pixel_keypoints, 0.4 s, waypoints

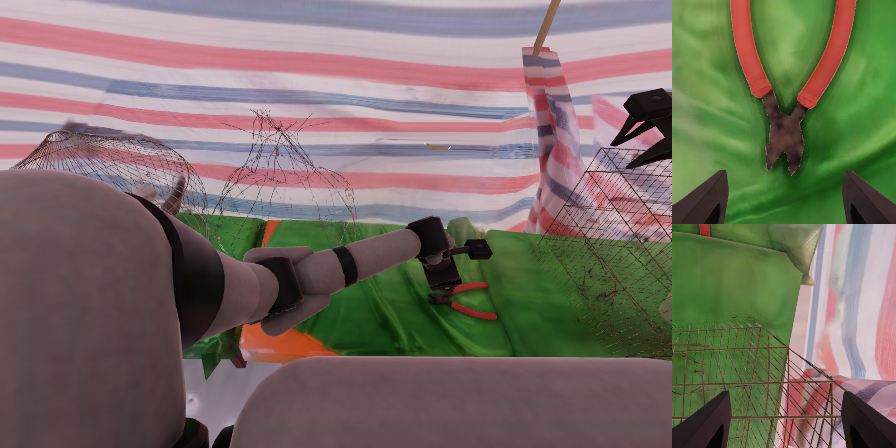R 544 -134 508, -20 47 86, -4 -88 47, 53. L 267 137 667, 45 60 66, 3 73 -69, 55. Base. Camera 735, 1 -69 -72

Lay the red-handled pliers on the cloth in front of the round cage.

R869310499801418497778370502 L597545500612601504603566496 B511494490
